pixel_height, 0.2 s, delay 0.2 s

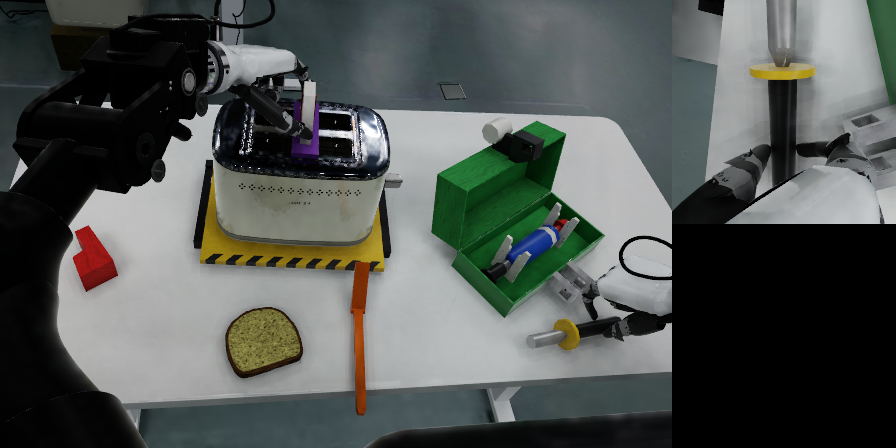R 466 669 396, -9 99 -8, -31 5 95, 18, tips 19 132 183, 23 171 204, 3 129 154, -17 138 147, -37 148 142. L 9 476 560, 63 77 -1, 0 1 100, 68, tips -35 88 196, -37 187 204, -4 124 152, 14 136 145, 32 148 139. Camera 690, 9 77 63, 99 -12 0

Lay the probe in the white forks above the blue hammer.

R601325026499499500482 L294121208499500500517t496494498i496506497
